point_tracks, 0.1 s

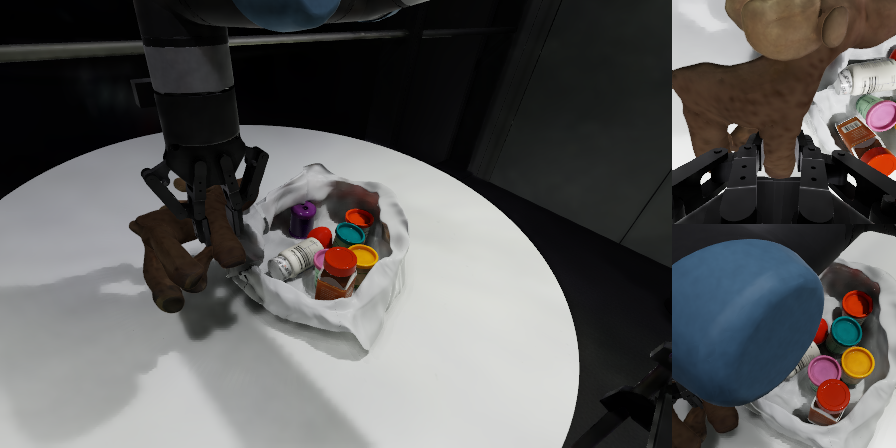R -137 2 455, 0 87 50, 83 -28 48, 26. Camera 438, 13 -81 -58
0: (201.1, 123.1, 0.395)
1: (199.6, 231.0, 0.444)
2: (237.7, 219.9, 0.466)

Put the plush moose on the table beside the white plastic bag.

0: (118.8, 157.4, 0.369)
1: (145.3, 267.4, 0.419)
2: (164.5, 260.8, 0.428)
